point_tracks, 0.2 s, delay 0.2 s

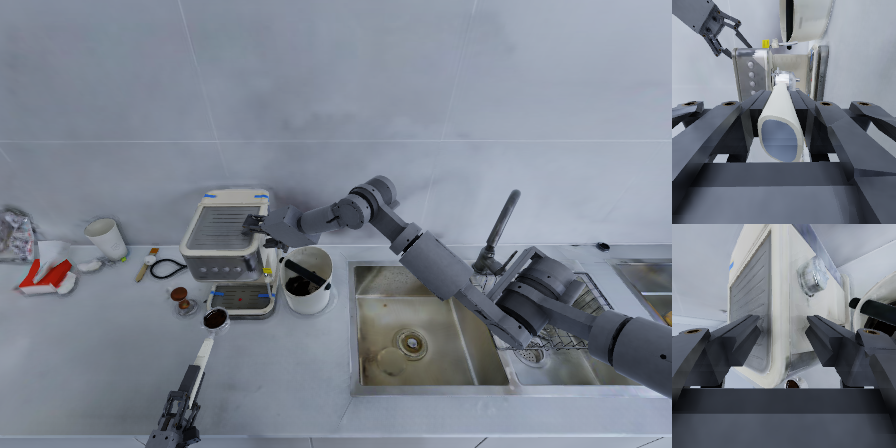R -194 32 790, -65 15 75, 70 52 49, 51. L -303 327 688, 9 -71 70, -1 70 71, 20. Base. Camera 988, 0 -73 -68
0: (282.8, 230.4, 0.700)
1: (245.4, 229.6, 0.772)
2: (268.9, 244.0, 0.807)
10: (169.6, 442.1, 0.604)
11: (197.8, 379.2, 0.702)
12: (192.0, 372.5, 0.673)
base: (0.000, 0.000, 0.000)

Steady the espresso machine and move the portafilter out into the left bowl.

0: (284.3, 231.3, 0.698)
1: (245.2, 229.8, 0.768)
2: (271.9, 245.9, 0.808)
10: (169.5, 442.1, 0.604)
11: (196.4, 377.6, 0.695)
12: (193.5, 374.2, 0.681)
